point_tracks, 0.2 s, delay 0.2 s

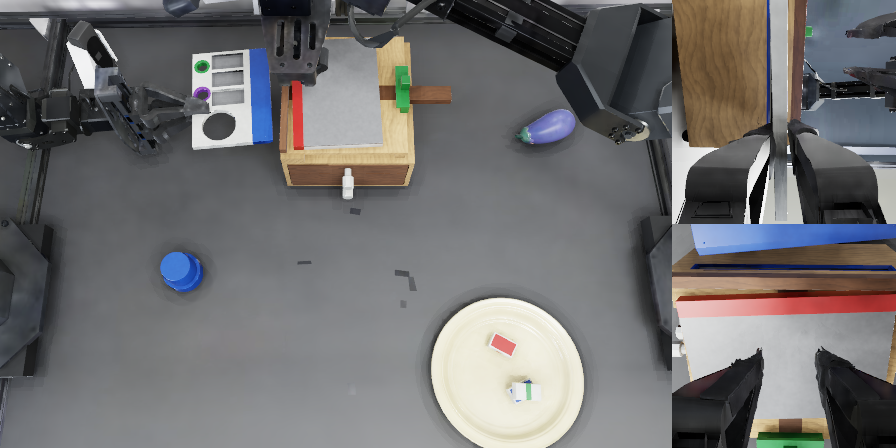R -35 -178 600, -2 30 95, 1 -95 30, 29. L -167 -140 663, 99 -10 3, -1 -33 -94, 7. Camera 679, -1 -30 -95
0: (300.1, -14.7, 0.485)
1: (304.1, 82.4, 0.593)
2: (305.3, 44.5, 0.607)
10: (101.1, 118.9, 0.659)
11: (196.9, 103.7, 0.650)
12: (202.3, 115.3, 0.675)

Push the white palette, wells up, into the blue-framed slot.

0: (300.2, -14.6, 0.486)
1: (304.2, 82.9, 0.593)
2: (305.4, 44.1, 0.607)
10: (106.2, 118.7, 0.664)
11: (202.0, 105.0, 0.658)
12: (205.9, 113.3, 0.677)
